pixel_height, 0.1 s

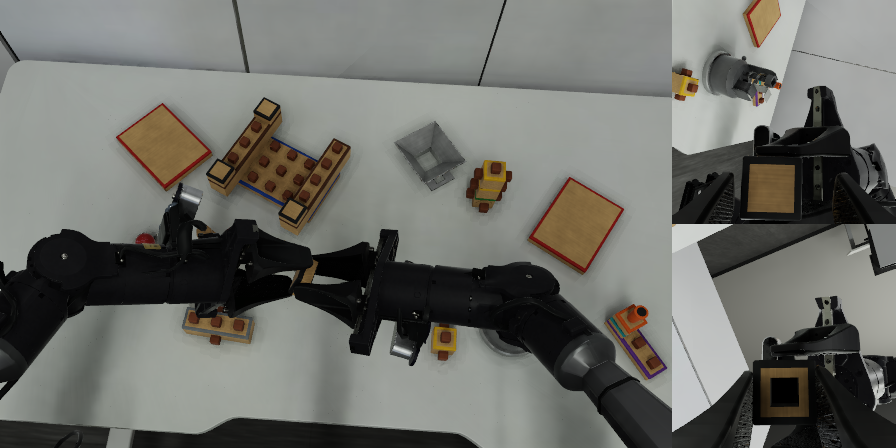R -27 665 228, -96 19 19, -24 -33 -91, 31. L -48 653 232, 89 42 16, 38 -90 22, 51. Camera 943, 0 92 40, 100 0 0

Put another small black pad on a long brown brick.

R311280278500500500469 L296276283498500500501
